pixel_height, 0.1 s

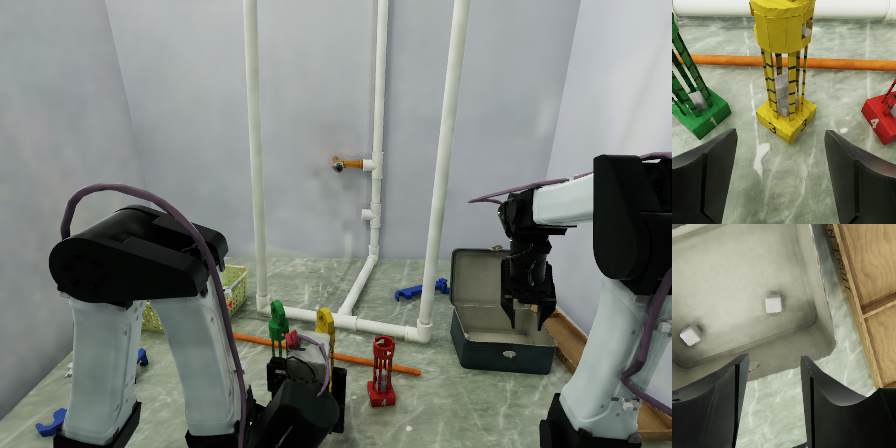R 368 420 602, 28 91 30, 91 -15 -40, 36. L -31 471 485, 20 9 98, 98 1 -20, 64. Camera 520, 0 35 94, 100 0 0

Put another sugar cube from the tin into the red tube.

R525327081500500500494 L317387049500500500500
